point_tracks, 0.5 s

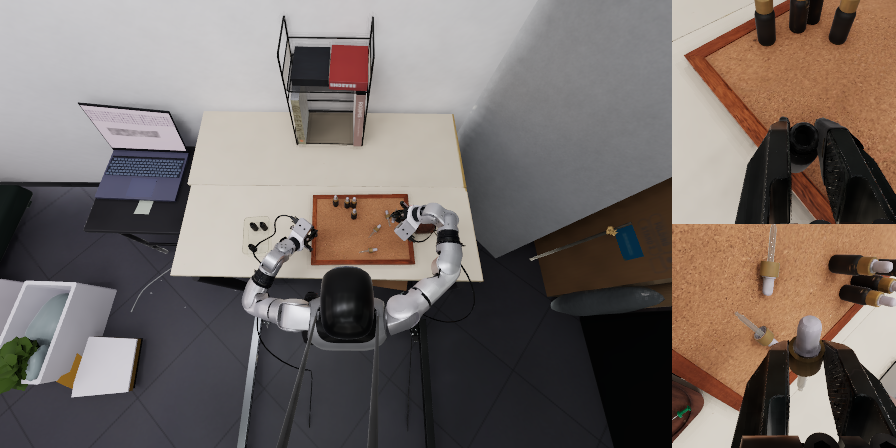R 211 -23 978, -49 7 87, -70 -62 -34, 19. L -82 23 1007, 54 -40 74, 77 58 -25, 15. Camera 1045, -1 -36 -93
0: (420.0, 214.0, 0.874)
1: (398.0, 220.9, 0.985)
2: (391.2, 214.0, 0.971)
10: (292.5, 244.9, 0.917)
11: (317.4, 233.0, 1.002)
12: (310.4, 227.4, 1.011)

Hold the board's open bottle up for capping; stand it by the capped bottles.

0: (419.5, 214.8, 0.863)
1: (391.1, 219.2, 0.959)
2: (388.6, 214.7, 0.952)
10: (303.2, 246.2, 0.939)
11: (326.6, 236.1, 1.025)
12: (323.0, 232.5, 1.031)
